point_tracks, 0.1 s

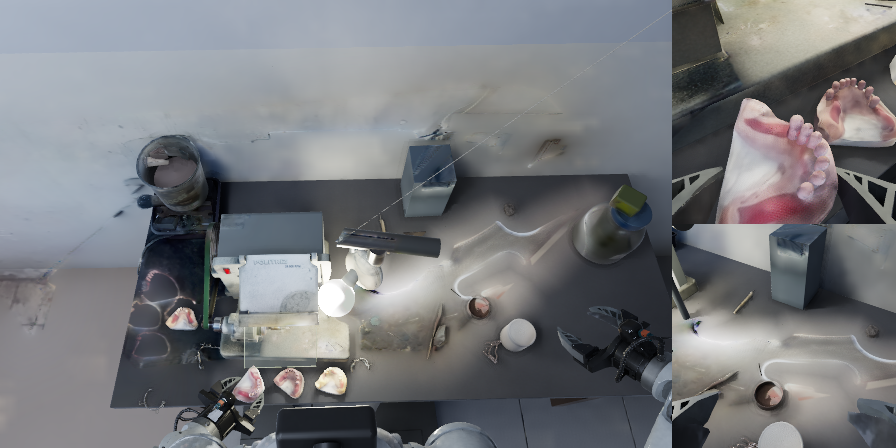R 488 201 960, -42 -36 83, 86 -46 23, 79. L -209 397 1147, 41 -26 88, 83 50 -24, 62. Camera 1251, 0 -44 -90
0: (634.9, 359.3, 0.860)
1: (560.3, 336.5, 0.949)
2: (596.6, 311.5, 0.972)
10: (217.5, 420.5, 1.042)
11: (262.3, 399.5, 1.137)
12: (235.5, 379.8, 1.157)

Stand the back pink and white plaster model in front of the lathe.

10: (221.1, 418.3, 1.057)
11: (258.0, 393.3, 1.158)
12: (244.9, 383.7, 1.168)
